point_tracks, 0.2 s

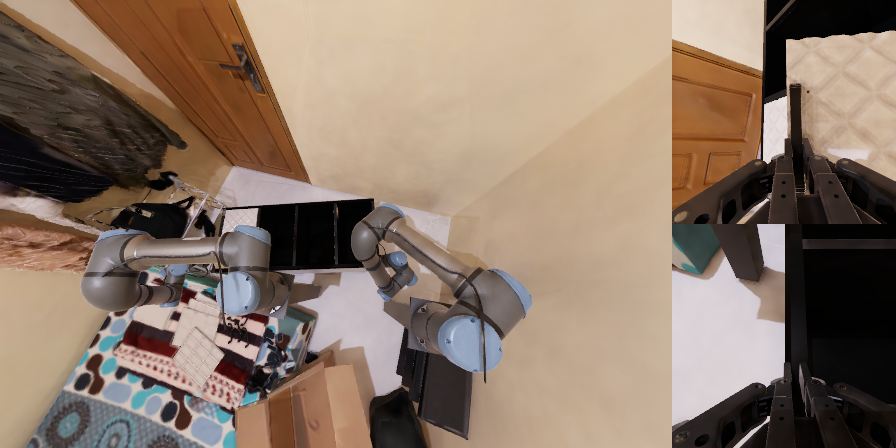R 201 269 1221, -41 31 86, -2 -94 33, 11. L -758 127 1227, 48 -47 74, 9 86 50, 12. Camera 1598, -10 -33 -94
0: (378.2, 262.9, 1.119)
1: (367.2, 267.8, 1.216)
2: (366.8, 263.0, 1.227)
10: (201.4, 254.4, 1.138)
11: (220.8, 245.4, 1.235)
12: (218.9, 241.5, 1.219)

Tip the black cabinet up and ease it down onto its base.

0: (378.2, 262.9, 1.119)
1: (367.2, 267.7, 1.216)
2: (366.8, 263.0, 1.226)
10: (200.3, 257.5, 1.130)
11: (219.1, 246.3, 1.219)
12: (217.7, 243.9, 1.208)
